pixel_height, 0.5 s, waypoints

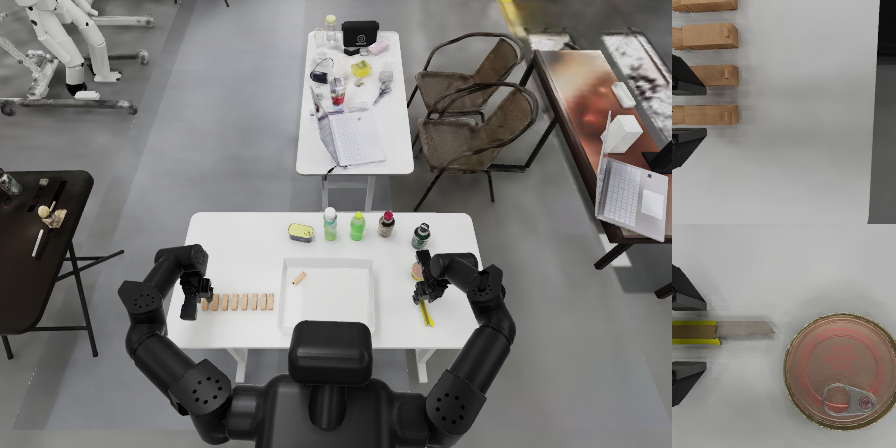R 329 1357 535, 1 100 1, 99 -1 15, 41. L -476 1329 527, -7 100 -1, -100 -7 -3, 28. Camera 1378, 0 84 54, 100 0 0

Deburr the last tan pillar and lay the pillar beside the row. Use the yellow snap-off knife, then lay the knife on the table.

R423299024500500501501 L211290109500500499507
